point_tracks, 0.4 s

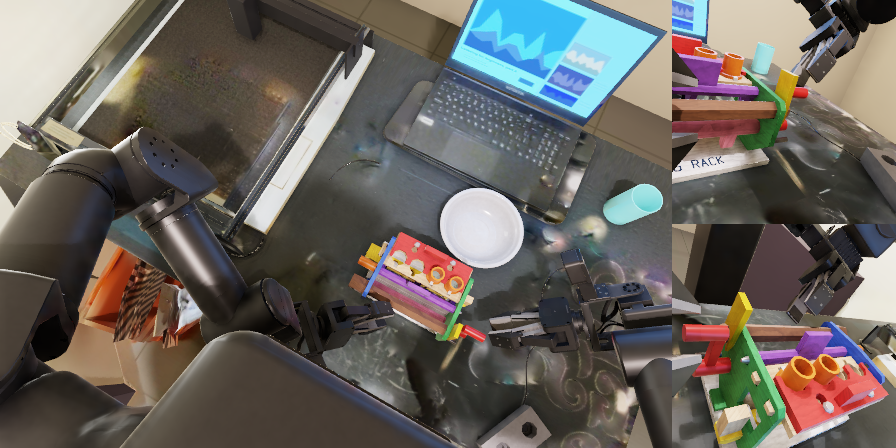R 294 193 748, -85 24 46, 34 -42 84, 32. L 85 171 772, 91 -9 40, -24 66 71, 35. Camera 899, 0 -28 -96
0: (572.9, 322.4, 0.693)
1: (498.6, 340.6, 0.726)
2: (498.7, 322.2, 0.770)
10: (322.0, 328.0, 0.725)
11: (377.0, 323.1, 0.792)
12: (386.6, 308.3, 0.752)

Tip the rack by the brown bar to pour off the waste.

0: (572.9, 322.2, 0.692)
1: (498.5, 340.2, 0.726)
2: (498.7, 322.2, 0.769)
10: (325.6, 326.8, 0.729)
11: (380.0, 321.9, 0.796)
12: (389.7, 307.0, 0.756)
